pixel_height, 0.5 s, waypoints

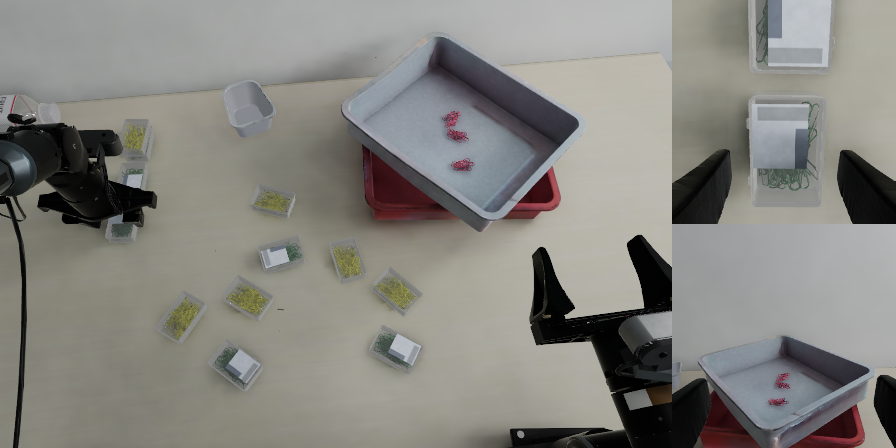R 268 462 223, -14 -3 99, 99 0 14, 100. L -344 688 396, -1 99 14, 100 0 4, 62. Camera 721, 1 87 49, 100 -1 0

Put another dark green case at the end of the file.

R592256259 L180221063501563499501
